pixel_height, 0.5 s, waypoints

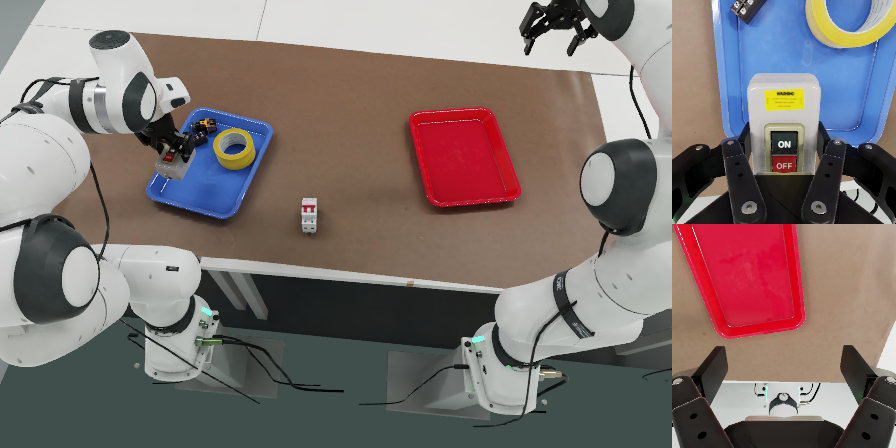R 464 611 722, 2 99 -10, 100 -3 -5, 88. L -390 845 616, 0 100 0, 97 0 -25, 60. Camera 988, 2 89 45, 100 -2 0

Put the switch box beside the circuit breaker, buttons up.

L260170162500487500460
